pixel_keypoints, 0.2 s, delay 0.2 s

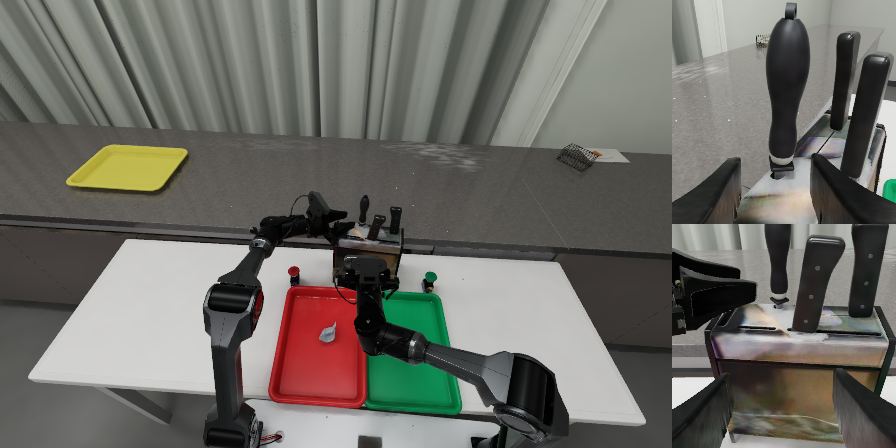R 78 101 783, 4 -49 87, 100 3 -2, 55. L 30 -11 896, 88 -18 43, 44 66 -61, 41. Camera 894, 1 -70 -72

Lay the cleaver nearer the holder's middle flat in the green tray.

R536590532519543527549549529 L456504451500504462488480468
